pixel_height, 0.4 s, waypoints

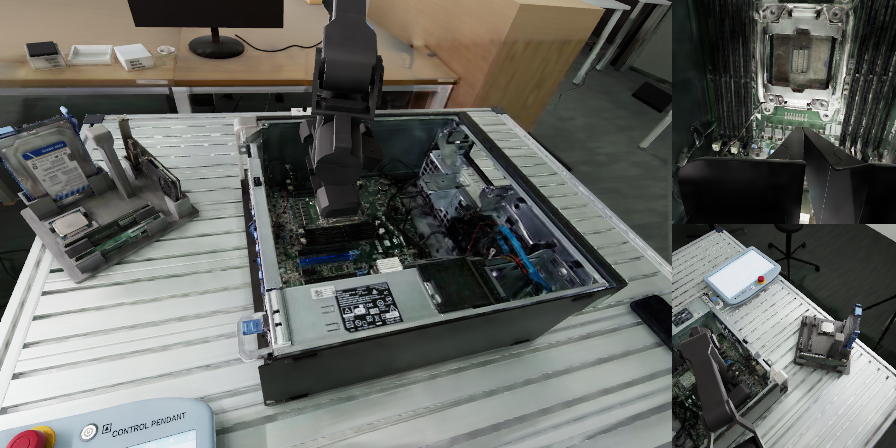R 25 397 432, -4 99 16, 26 17 -95, 0. Camera 483, 9 74 67, 99 -13 0

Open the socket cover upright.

R319193083501500500500
